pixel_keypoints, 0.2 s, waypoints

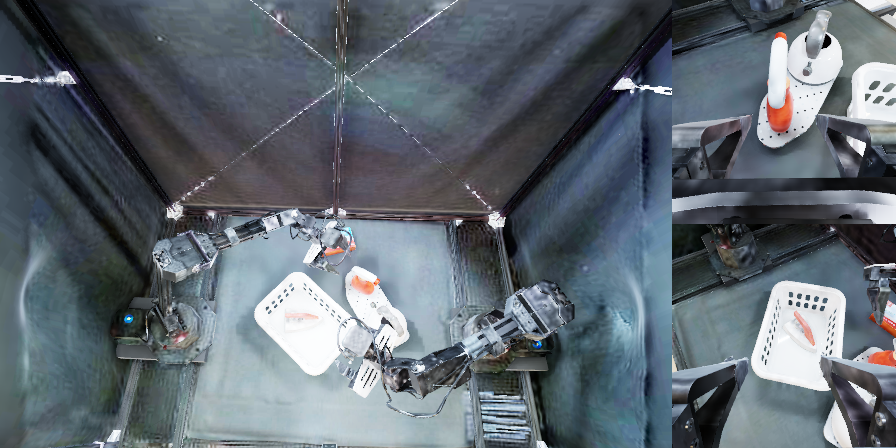R 23 287 885, -62 -1 78, 51 -76 40, 60. L 20 117 1166, 67 64 38, -51 76 -39, 60. Camera 1261, 2 -45 -89

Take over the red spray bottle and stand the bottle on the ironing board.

R547708500500711498519661502 L479519496500575494514539497
